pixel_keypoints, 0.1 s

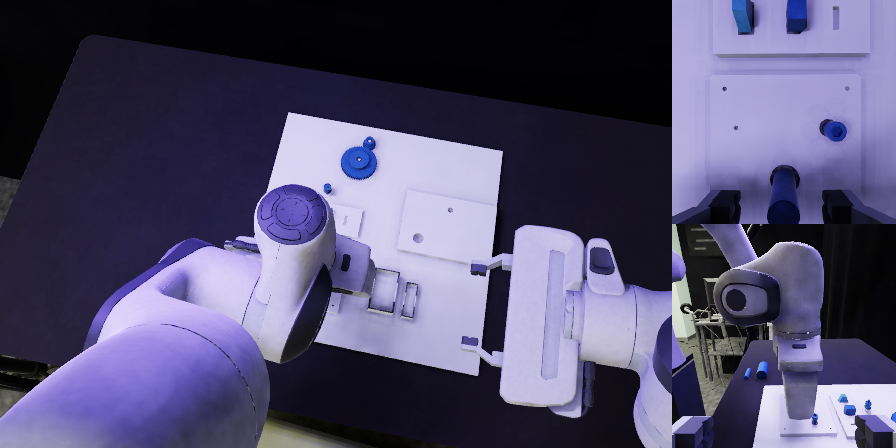R 164 95 599, -93 -8 35, 21 -92 33, 77. L -47 83 769, -1 33 94, 98 20 -5, 45. Camera 807, 0 -33 -94

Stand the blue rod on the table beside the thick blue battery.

R751644500634686499644560501 L466553516493591513448578514
